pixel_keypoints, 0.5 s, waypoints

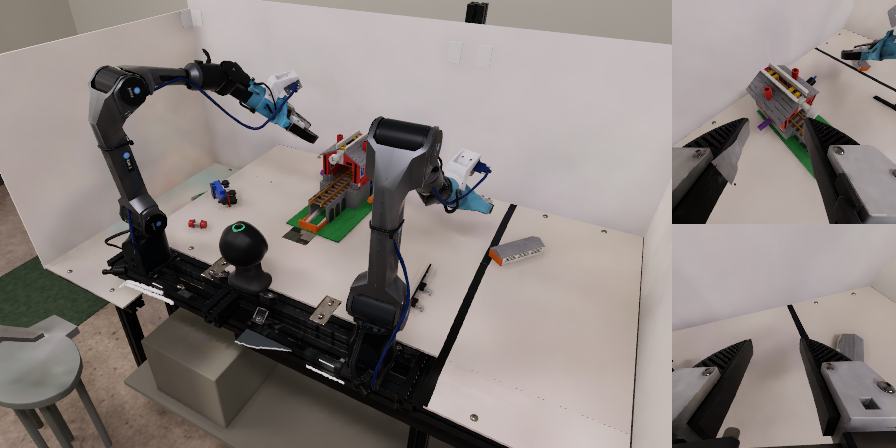R 323 -58 1131, 57 7 82, 73 41 -54, 62. L -69 -236 1206, 75 40 53, 27 55 -79, 69. Camera 840, 0 -82 -57

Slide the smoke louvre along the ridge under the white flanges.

R640503476659504461686536438 L435325500477374498469351503
